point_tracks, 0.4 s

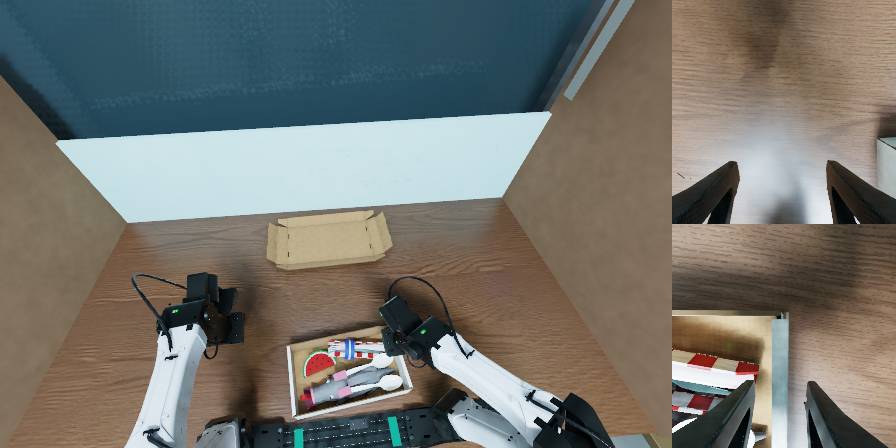R 168 320 776, -4 36 93, 99 -14 9, 29. L -269 280 720, 1 45 90, 99 -10 4, 52. Camera 872, -2 -65 -76
0: (407.9, 340.0, 0.664)
1: (387.5, 340.2, 0.773)
2: (404.5, 337.0, 0.778)
10: (213.6, 327.0, 0.613)
11: (246.2, 330.7, 0.721)
12: (218.2, 333.9, 0.718)

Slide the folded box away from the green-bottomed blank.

0: (406.7, 341.4, 0.680)
1: (392.4, 341.7, 0.790)
2: (399.2, 340.3, 0.792)
10: (213.6, 327.0, 0.613)
11: (246.1, 330.7, 0.721)
12: (218.2, 333.9, 0.718)
